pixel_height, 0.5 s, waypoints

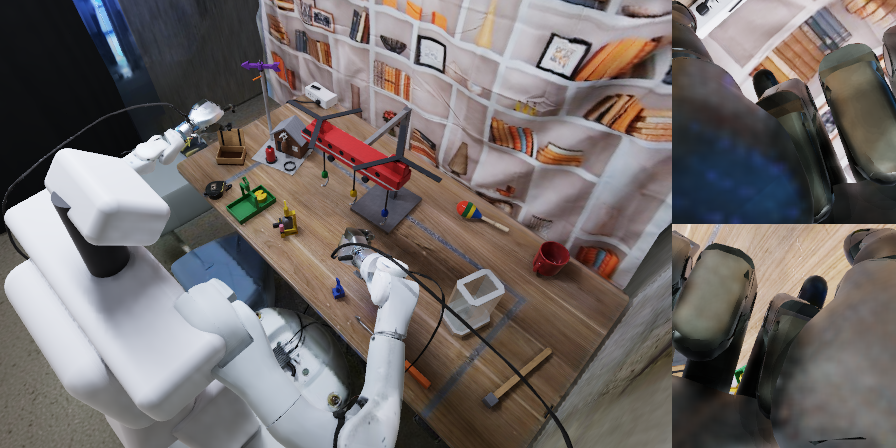R 71 1005 665, 45 67 59, 73 10 -67, 22, tips -41 -145 241, -40 -175 241, -18 -139 143, 9 -133 147, 29 -139 138. L -392 1015 1253, 36 70 61, 37 -71 60, 48, tips -17 146 234, -17 202 233, 1 151 133, 23 148 131, 42 154 122. Camera 1185, 0 80 60, 100 0 0

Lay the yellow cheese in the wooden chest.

R361250180500500500502t500499500r500500500 L250141144485556523504
